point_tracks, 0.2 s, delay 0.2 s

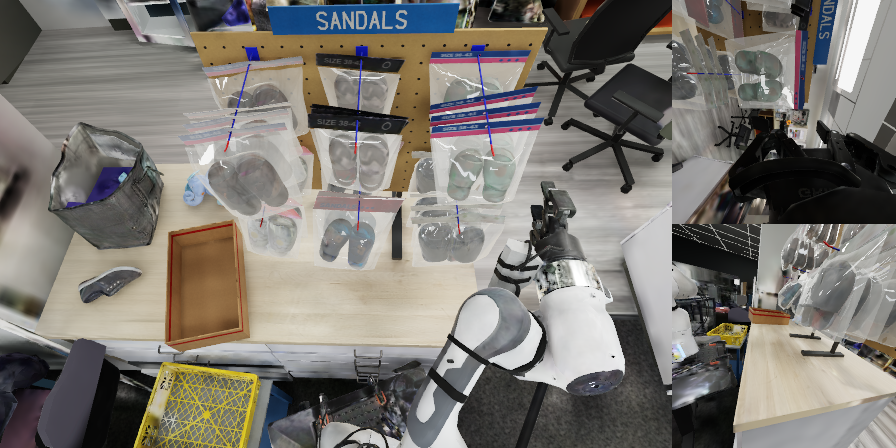R 385 -49 742, 12 -76 64, -8 -65 -76, 59. Camera 1447, -6 -49 -87
0: (556.9, 249.3, 0.666)
1: (535.7, 211.9, 0.772)
2: (548.8, 182.5, 0.712)

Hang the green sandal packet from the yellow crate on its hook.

0: (556.8, 255.6, 0.668)
1: (535.3, 217.6, 0.775)
2: (547.4, 188.7, 0.715)
